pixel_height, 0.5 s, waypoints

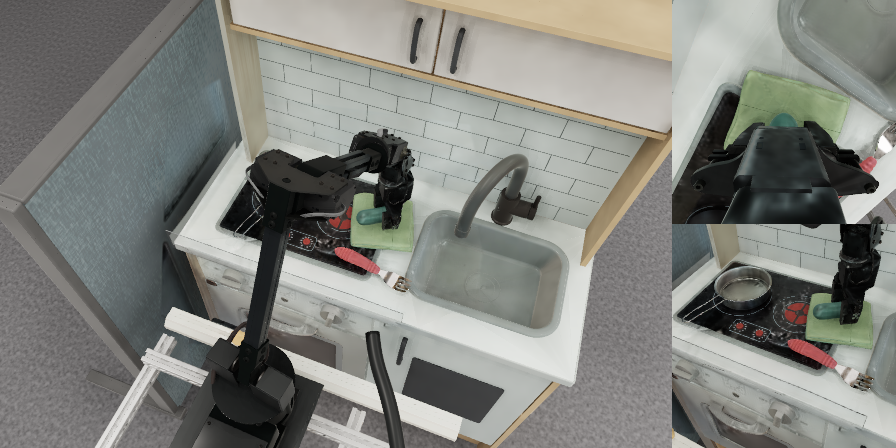R 87 768 549, -1 100 0, 19 0 -98, 36. Camera 859, 0 82 57, 100 0 0

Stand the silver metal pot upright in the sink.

R332203121501500500486
